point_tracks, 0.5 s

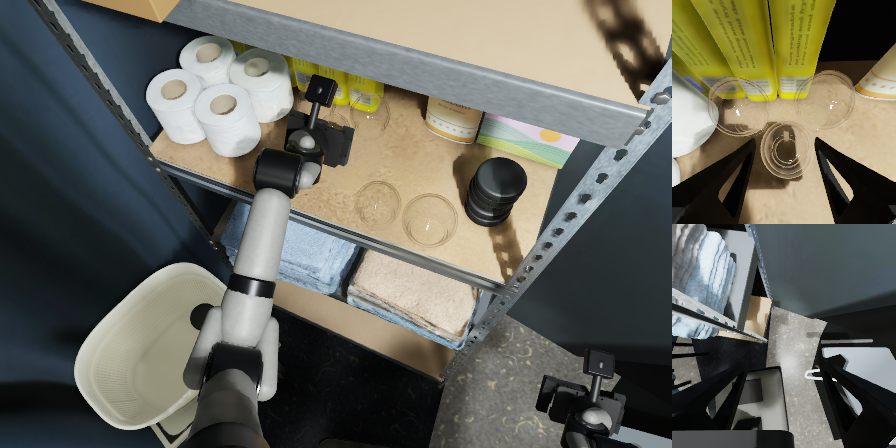R 442 309 891, 21 -10 97, 96 21 -18, 89. L -7 -175 879, 37 -39 84, 91 34 -24, 71. Base. Camera 743, -7 -46 -88
0: (590.7, 420.4, 0.774)
1: (540.5, 380.3, 0.901)
2: (601.4, 396.3, 0.881)
10: (305.0, 146.4, 0.778)
11: (355.0, 137.2, 0.868)
12: (310.4, 123.0, 0.890)
base: (0.000, 0.000, 0.000)

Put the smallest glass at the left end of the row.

0: (590.6, 420.4, 0.775)
1: (540.5, 380.3, 0.901)
2: (601.3, 396.2, 0.881)
10: (305.1, 146.4, 0.778)
11: (352.2, 136.3, 0.870)
12: (313.0, 123.9, 0.889)
